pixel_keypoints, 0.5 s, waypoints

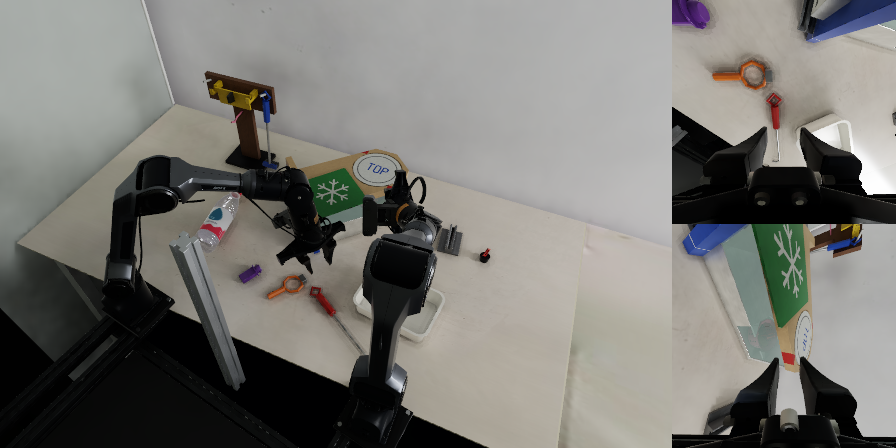R 126 -63 1133, -20 -34 92, -1 -94 -35, 25. L -42 92 1087, 17 73 66, 84 -46 28, 41. Camera 993, 0 -66 -75

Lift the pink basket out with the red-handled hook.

R579471498557456494557433493 L478520507500569503476590497
